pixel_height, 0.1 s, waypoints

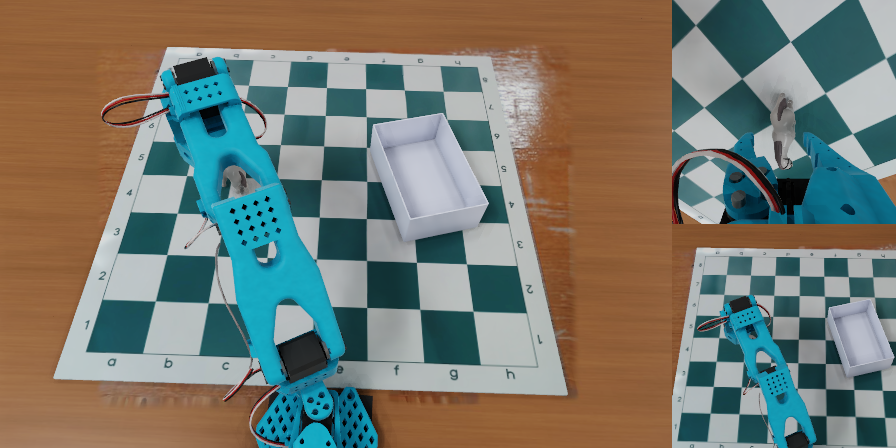R -120 424 353, -7 98 17, -61 9 -78, 39. Camera 476, 1 84 54, 100 -2 0

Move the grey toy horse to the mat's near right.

R233169036498500499498
